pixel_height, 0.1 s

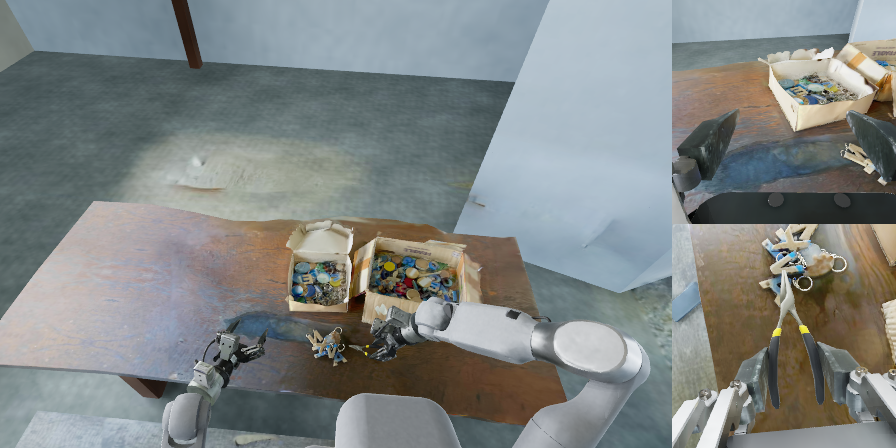R 143 1078 457, -42 90 10, 25 1 97, 43. L -216 988 493, 33 26 91, 94 0 -34, 88. Camera 1188, 2 74 67, 100 -3 0

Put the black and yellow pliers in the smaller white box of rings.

R368338129501501501457
